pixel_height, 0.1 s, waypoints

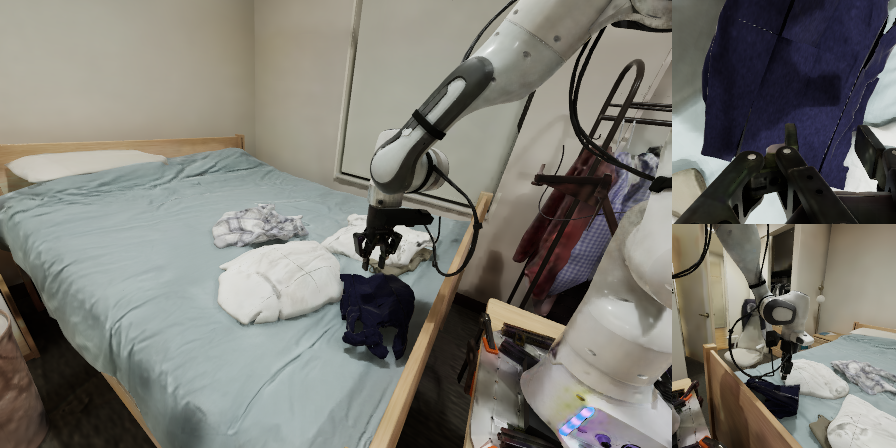R 148 377 598, 0 99 -12, -93 -4 -38, 47. Camera 519, 5 41 91, 99 -12 0

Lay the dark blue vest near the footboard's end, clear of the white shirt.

R369274111502522503499
